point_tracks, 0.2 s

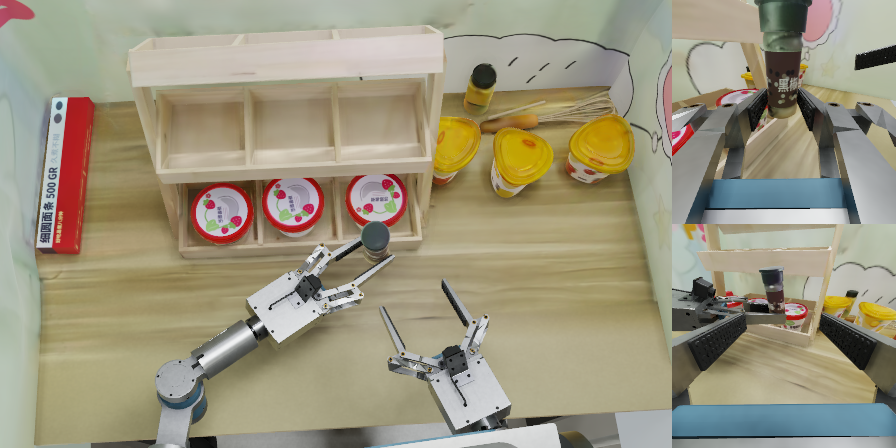R 110 102 1146, -39 -74 55, 92 -38 13, 91. L 62 40 1207, 79 -50 35, 59 75 -28, 41. Camera 1277, 0 -32 -95
0: (449.9, 362.8, 1.079)
1: (376.9, 309.2, 1.138)
2: (445.8, 279.3, 1.153)
10: (313.6, 291.1, 1.165)
11: (388.4, 265.0, 1.198)
12: (364.4, 234.9, 1.215)

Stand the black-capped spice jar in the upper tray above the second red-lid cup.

0: (450.5, 363.4, 1.081)
1: (377.0, 310.0, 1.140)
2: (447.0, 279.7, 1.155)
10: (326.1, 300.7, 1.175)
11: (400.5, 282.5, 1.213)
12: (381.8, 253.2, 1.229)
